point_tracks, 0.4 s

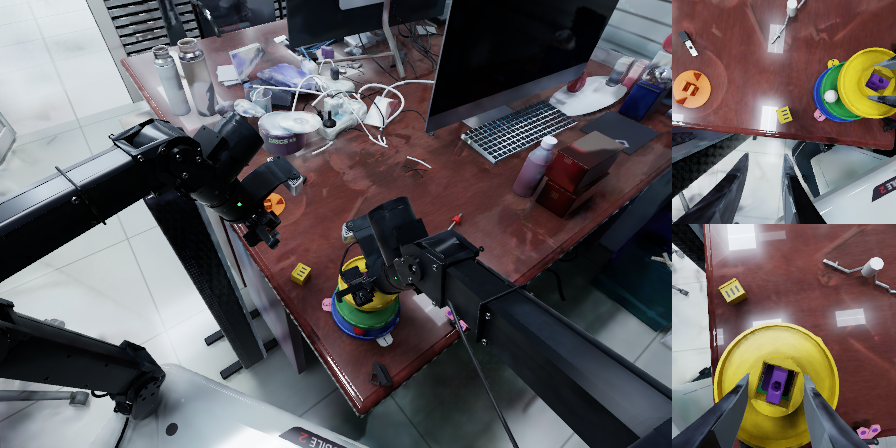R 62 99 632, -23 23 95, 89 -34 30, 48. L -118 6 618, 31 36 88, 60 65 -48, 32. Camera 654, 0 -66 -75
0: (397.7, 273.1, 0.519)
1: (354.1, 287.4, 0.622)
2: (387.1, 272.5, 0.643)
10: (227.6, 198.2, 0.512)
11: (275.5, 237.7, 0.605)
12: (260.1, 218.0, 0.630)

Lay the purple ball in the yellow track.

0: (395.9, 277.8, 0.531)
1: (364.3, 286.3, 0.640)
2: (375.7, 281.1, 0.648)
10: (227.5, 198.2, 0.512)
11: (275.5, 237.7, 0.605)
12: (260.1, 218.0, 0.630)
